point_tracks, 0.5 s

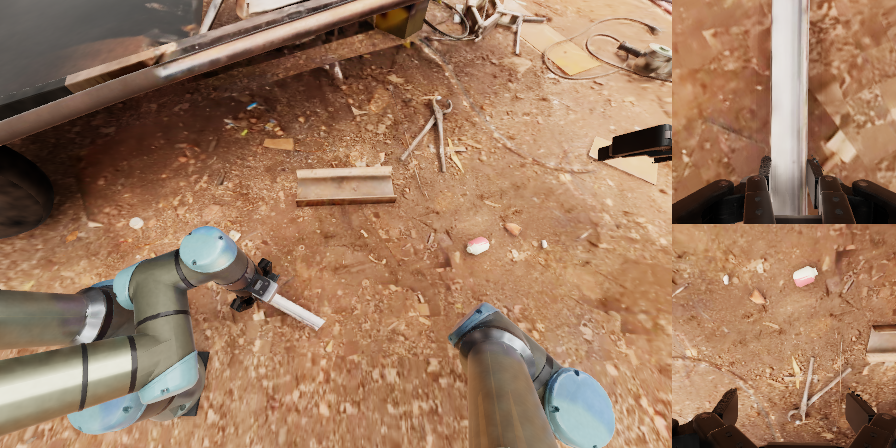R 471 -111 432, 0 -3 100, -100 -2 0, 88. L -196 181 709, 6 47 88, -46 80 -39, 31. Camera 759, 0 -44 -90
0: (739.1, 131.5, 0.312)
1: (660.6, 155.8, 0.432)
2: (593.9, 154.7, 0.432)
10: (246.0, 279.4, 0.603)
11: (256.5, 300.9, 0.699)
12: (267.5, 283.6, 0.719)

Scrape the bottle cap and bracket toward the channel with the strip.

10: (215.7, 245.5, 0.632)
11: (231.1, 266.5, 0.733)
12: (238.1, 263.2, 0.737)
